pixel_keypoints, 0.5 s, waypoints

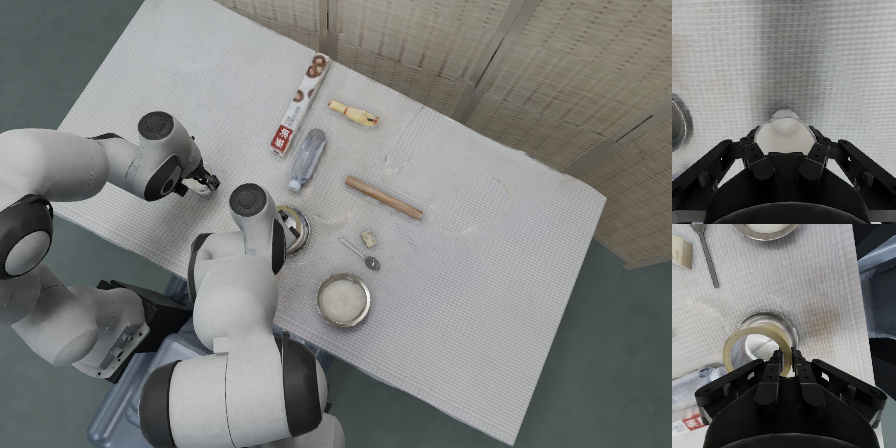R -168 34 1211, -2 24 97, -72 67 -18, 12. L -358 -117 1280, 0 24 97, -87 -48 12, 70. Camera 1271, 0 -23 -97

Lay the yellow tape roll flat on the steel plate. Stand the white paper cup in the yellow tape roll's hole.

R425503500435517499429525502 L352409500350421500380447500
